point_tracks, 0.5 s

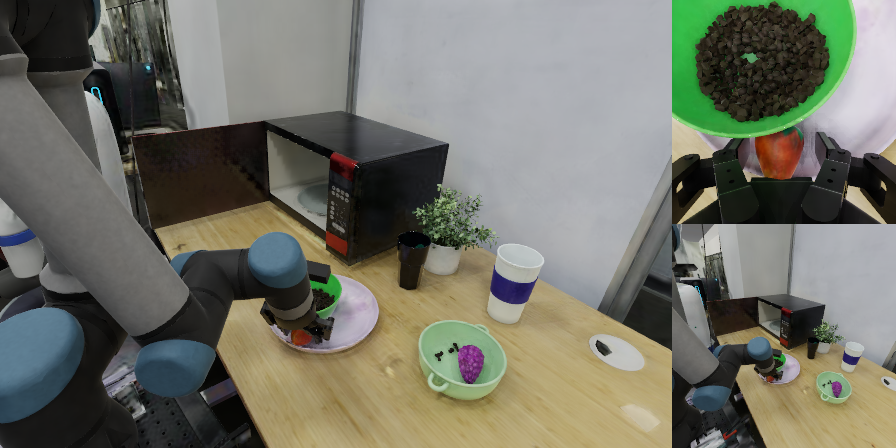R -67 217 754, 5 60 80, 96 19 -21, 58. Camera 589, 1 -87 -49
0: (294.0, 307.6, 0.658)
1: (284.2, 328.1, 0.762)
2: (321.2, 338.0, 0.746)

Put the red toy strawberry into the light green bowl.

0: (293.6, 308.0, 0.660)
1: (283.6, 328.5, 0.764)
2: (320.7, 338.4, 0.748)
